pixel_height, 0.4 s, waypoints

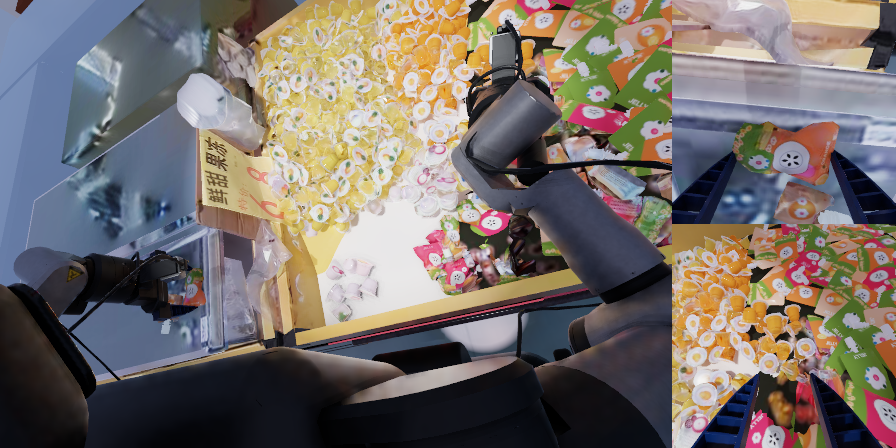R 11 640 431, 8 68 73, 99 4 -15, 51. L -705 551 90, -1 100 0, 31 0 -95, 90. Camera 853, -47 84 29, 87 49 0

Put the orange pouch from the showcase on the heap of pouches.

R508088213500500500501 L181288324500500500492
